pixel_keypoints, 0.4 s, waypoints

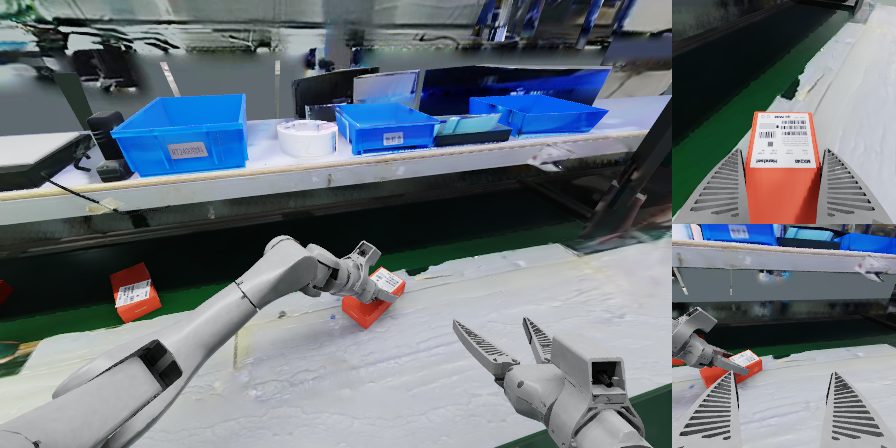R 286 186 498, -1 -25 97, 100 -3 0, 119. L 123 185 786, 49 30 82, 71 41 -57, 104. Base. Camera 657, 0 -81 -58

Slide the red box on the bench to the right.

R702727500 L526588499555608515532586485 B499500501
